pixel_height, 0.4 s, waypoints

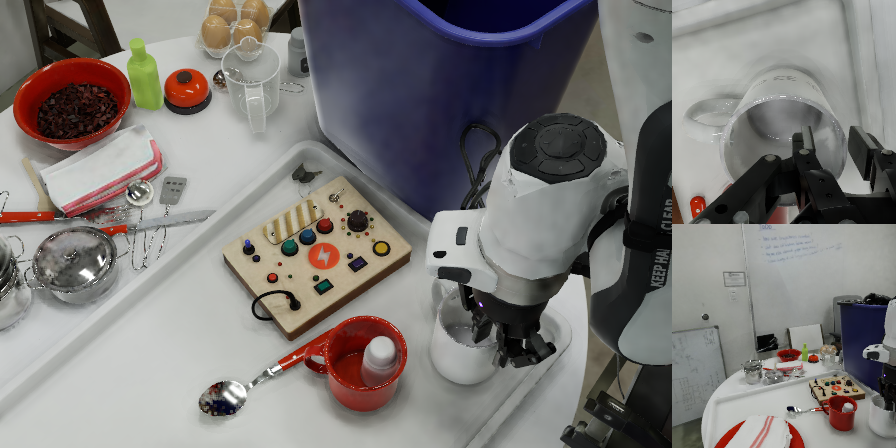R 171 829 411, 0 100 0, 54 0 -84, 32. Camera 914, 0 82 57, 100 0 0

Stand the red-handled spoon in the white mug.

R493327135500499500499
